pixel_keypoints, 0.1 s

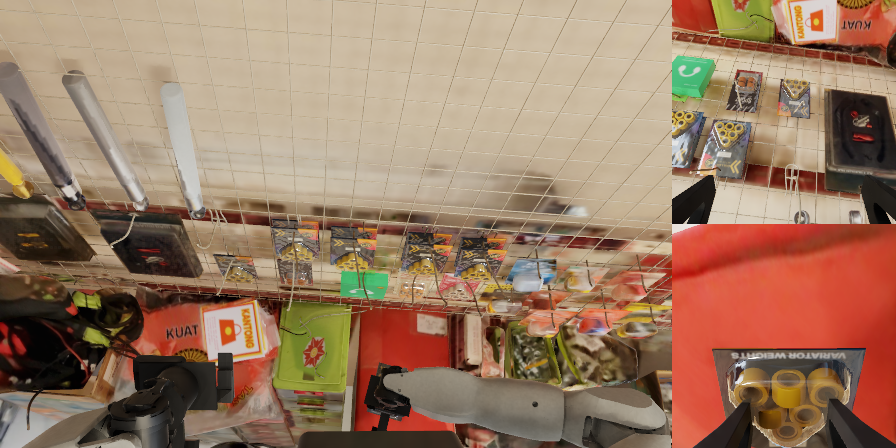R 122 420 1300, 3 44 90, -96 -24 15, 42. L -206 206 818, 5 -11 99, -100 2 5, 89. Camera 1434, 1 -49 -87

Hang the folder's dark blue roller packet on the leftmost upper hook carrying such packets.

R555754486559769490545761487
